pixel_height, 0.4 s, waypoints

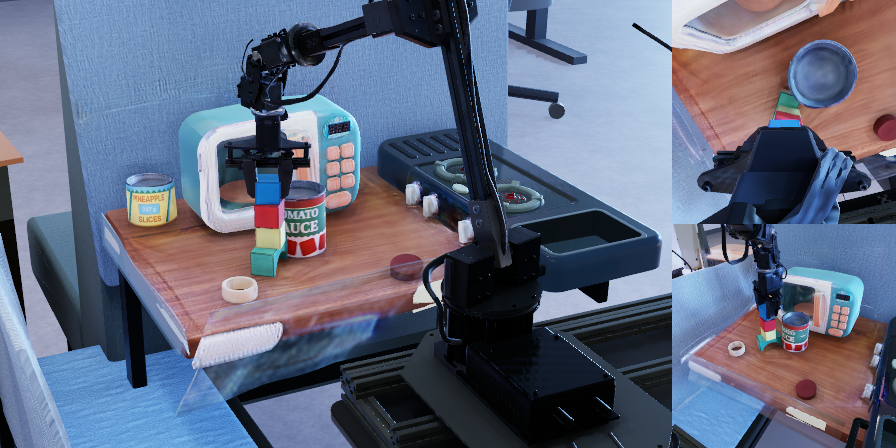R -83 529 1315, -2 100 2, 100 2 5, 30. Camera 638, 0 40 91, 100 0 0

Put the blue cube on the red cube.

R269187108500499500518
